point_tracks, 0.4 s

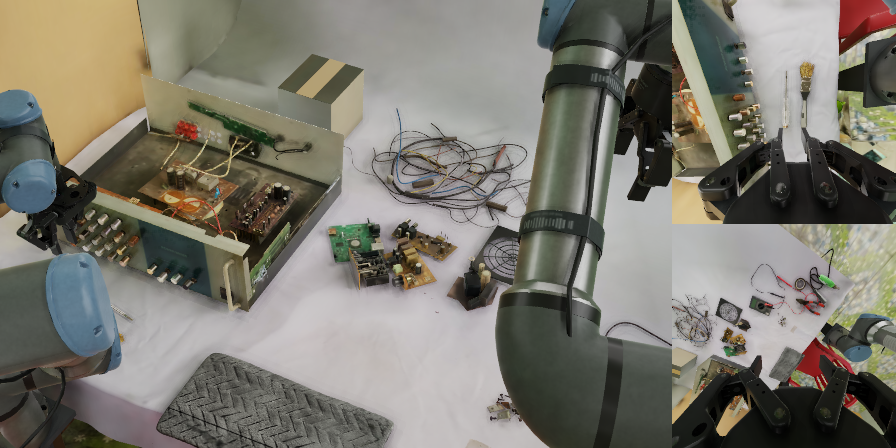R 370 -61 1241, -18 73 66, 4 68 -74, 87. L -471 34 1678, 4 68 74, -56 62 -54, 30. Camera 1307, 0 -74 -68
0: (662.6, 100.3, 1.162)
1: (614.8, 150.7, 1.281)
2: (636.4, 204.2, 1.202)
10: (45.4, 195.6, 1.590)
11: (53.4, 253.2, 1.664)
12: (74.0, 234.8, 1.691)

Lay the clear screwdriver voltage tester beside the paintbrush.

0: (662.6, 100.2, 1.162)
1: (614.7, 150.6, 1.281)
2: (636.4, 204.2, 1.202)
10: (21.0, 141.4, 1.516)
11: (15.5, 217.3, 1.567)
12: (60.5, 178.7, 1.633)
